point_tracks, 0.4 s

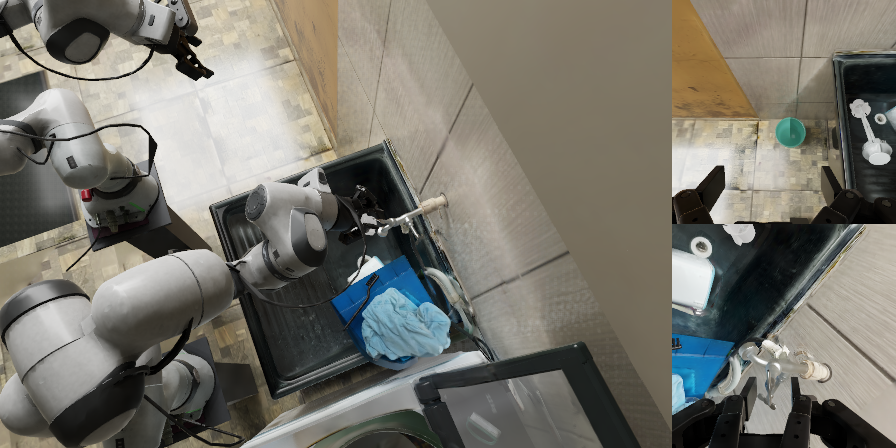R 93 -14 1062, 68 7 73, 32 -92 -21, 36. L -304 -383 1044, 43 7 90, 37 89 -25, 88. Camera 2134, 0 -31 -95
0: (341.1, 214.1, 0.974)
1: (371.2, 229.2, 1.068)
2: (379.1, 207.2, 1.056)
10: (165.4, 36.6, 0.936)
11: (212.4, 78.4, 1.030)
12: (198.5, 41.4, 1.058)

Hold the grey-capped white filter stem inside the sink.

0: (318.3, 208.5, 0.959)
1: (347.9, 228.5, 1.054)
2: (361.0, 207.0, 1.037)
